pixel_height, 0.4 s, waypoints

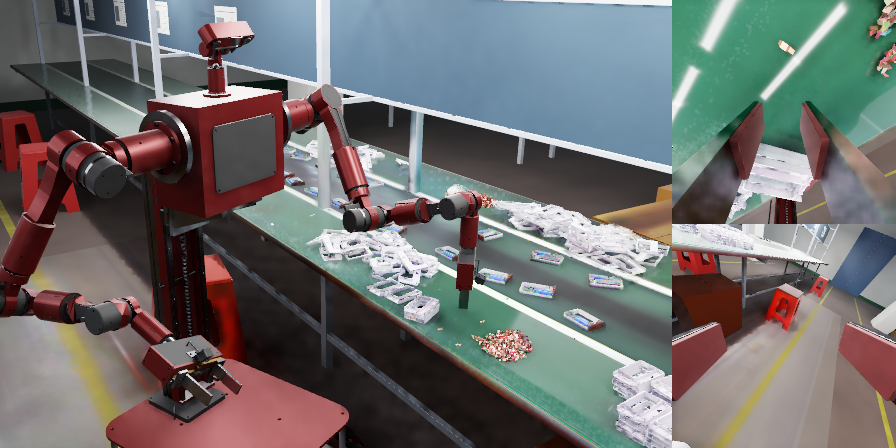R -232 777 1148, 76 36 -54, -44 -31 -84, 92. L 349 823 1643, 0 100 1, -23 1 -97, 29. Base. Camera 880, 0 34 94, 100 0 0

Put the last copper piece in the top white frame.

R221391103500500500500 L480311034499563500499 B500500500
